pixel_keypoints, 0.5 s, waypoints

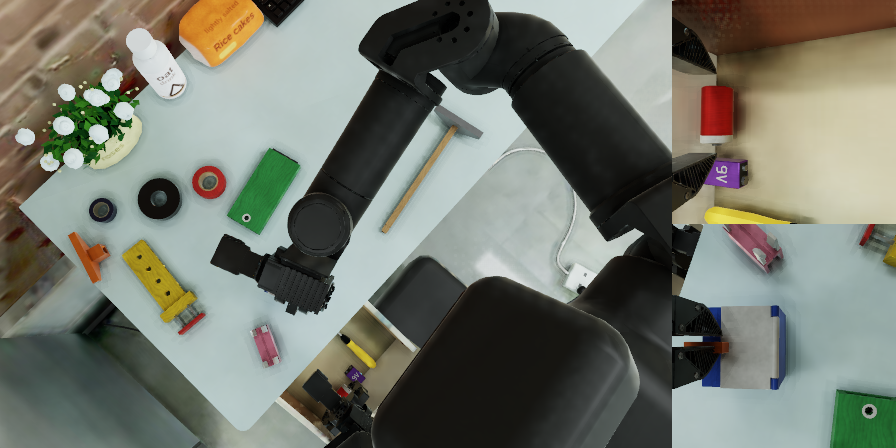R -51 107 910, -1 17 99, 40 -90 16, 10. L 12 410 1216, -13 11 99, 68 -72 17, 72. Camera 998, 0 -17 -99

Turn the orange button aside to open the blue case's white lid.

R467584503470600503471580502 L513782500519740500492786500
